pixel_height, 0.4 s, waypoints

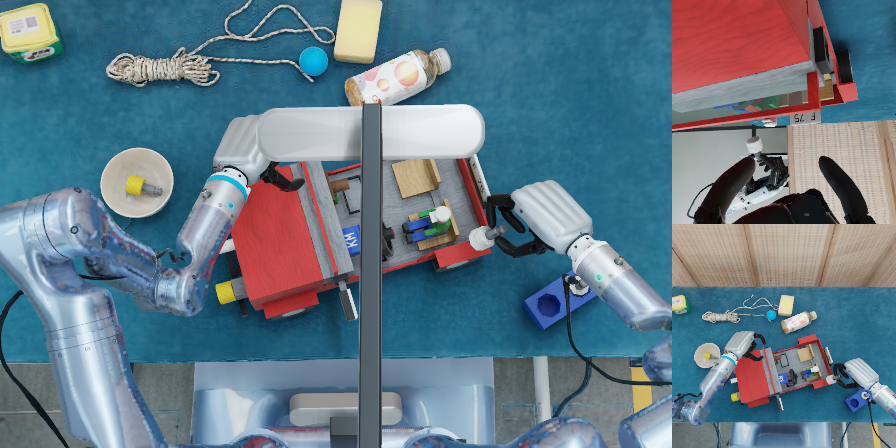R 228 1170 283, -81 53 -24, -36 -13 92, 13, tips -28 100 106, -50 111 130, -53 87 95, -55 85 65, -70 83 53. L -50 1139 377, 81 57 -9, 13 -2 99, 46, tips 24 96 122, 45 129 140, 38 76 82, 48 75 63, 62 70 51. Camera 1346, 0 97 25, 100 0 0

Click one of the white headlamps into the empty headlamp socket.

R449194206485526539487t500500501i500500500 L395168228495492470507l500500500
